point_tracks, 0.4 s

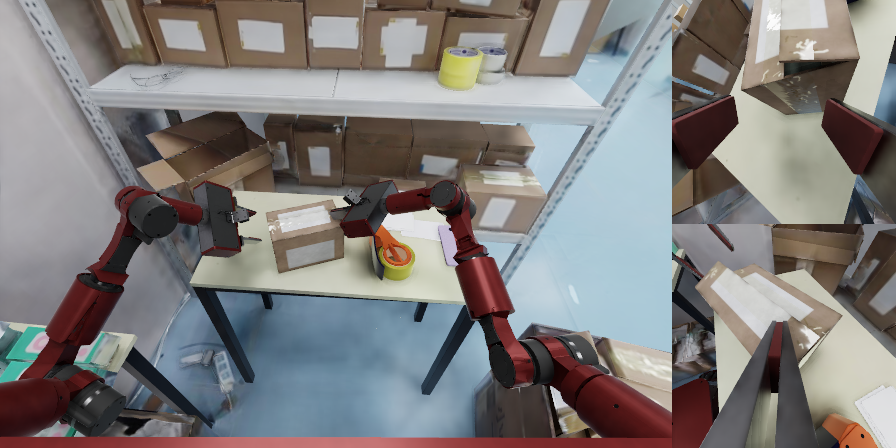R 0 -25 818, -74 11 66, 47 -62 63, 0. L -211 8 807, 49 16 86, 25 92 -31, 69. Base. Head 0 45. Camera 717, 0 -71 -70
0: (374.7, 207.6, 0.739)
1: (334.3, 216.6, 0.812)
2: (337.9, 211.9, 0.824)
10: (213.1, 218.9, 0.705)
11: (255.2, 243.6, 0.793)
12: (249.3, 211.2, 0.821)
base: (0.000, 0.000, 0.000)
head: (0.000, 0.781)

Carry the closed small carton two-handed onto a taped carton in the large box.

0: (374.0, 208.3, 0.745)
1: (333.9, 217.2, 0.818)
2: (337.6, 212.6, 0.831)
10: (213.1, 219.0, 0.705)
11: (255.3, 243.7, 0.793)
12: (249.3, 211.3, 0.821)
